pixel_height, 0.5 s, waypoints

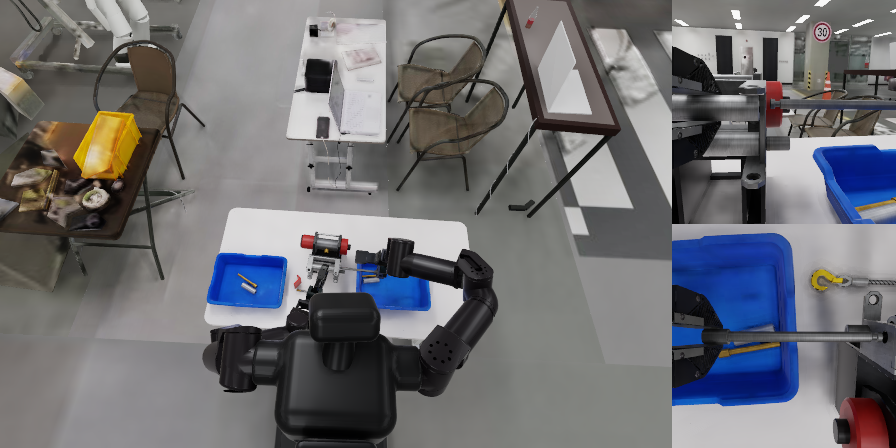R 207 1427 579, -5 98 17, 12 -16 98, 15. L -18 1436 595, 29 21 93, -3 98 -21, 24. Camera 1605, 2 87 49, 100 -2 0

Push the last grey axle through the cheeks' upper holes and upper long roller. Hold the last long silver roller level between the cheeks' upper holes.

R380272178500500500485 L326267170500501500476
